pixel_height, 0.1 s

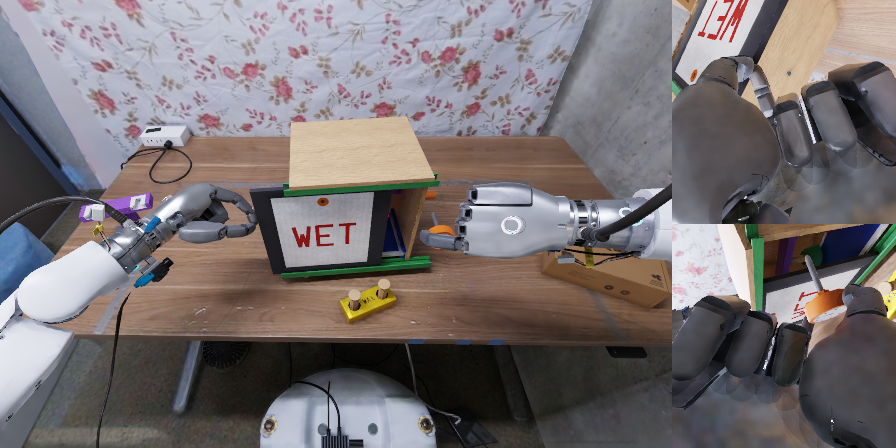R 163 374 314, -22 65 73, 93 37 -5, 39, tips -60 -140 229, -60 -192 232, -20 -142 134, -1 -145 130, 17 -145 120. L -148 408 378, 77 64 6, -9 2 100, 0, tips -67 163 209, -69 170 211, -35 150 115, -16 152 116, 7 157 113. Camera 609, -1 74 68, 100 1 0

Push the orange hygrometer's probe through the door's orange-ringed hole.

R442238244508489497461t500500500i500500500 L266220204501500501500i500500500
